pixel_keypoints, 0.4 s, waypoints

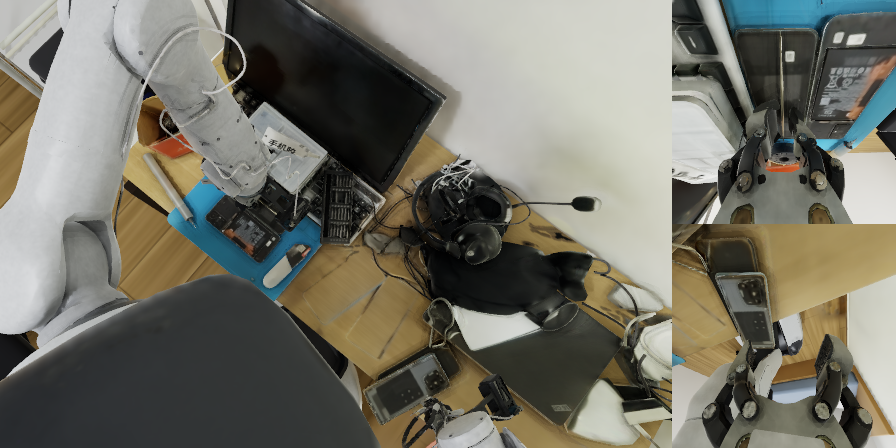R 188 367 860, 0 22 98, 47 86 -19, 88. L -169 -53 1028, 0 21 98, -64 75 -17, 12. Camera 1010, 0 -21 -98

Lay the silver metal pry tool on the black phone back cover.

R618821500586755501618842499 L410445497417475498424462497
